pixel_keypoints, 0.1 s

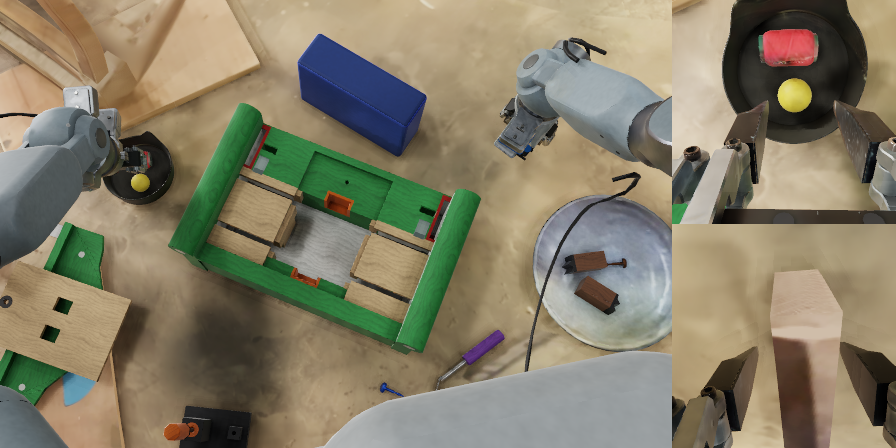R 349 -172 1292, 12 10 99, -80 -58 16, 55. L -357 -96 1194, -3 3 100, 99 -10 3, 43. Camera 1221, 0 -27 -96

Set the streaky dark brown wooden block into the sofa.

R695339500701379500669348500 L274405500314415500276420500
